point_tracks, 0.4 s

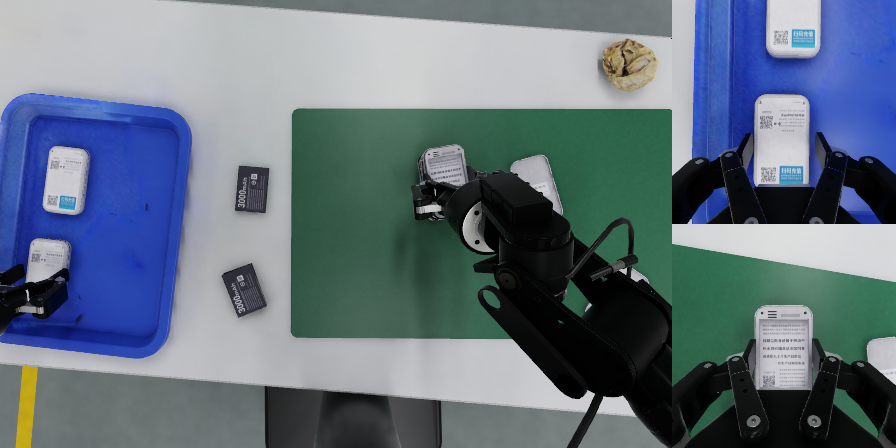R 161 -67 634, -6 -41 91, 99 -17 -1, 59. L -446 75 671, 5 -33 94, 99 11 -1, 67. Camera 695, -1 -1 -100
0: (477.9, 209.3, 0.525)
1: (420.8, 182.1, 0.635)
2: (475.4, 172.8, 0.634)
10: (-21.9, 314.4, 0.557)
11: (70.4, 276.3, 0.670)
12: (14.1, 270.2, 0.671)

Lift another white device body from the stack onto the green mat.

0: (479.7, 209.0, 0.521)
1: (425.1, 181.3, 0.631)
2: (473.8, 173.3, 0.630)
10: (-31.7, 317.0, 0.546)
11: (63.4, 277.7, 0.659)
12: (6.5, 271.5, 0.659)
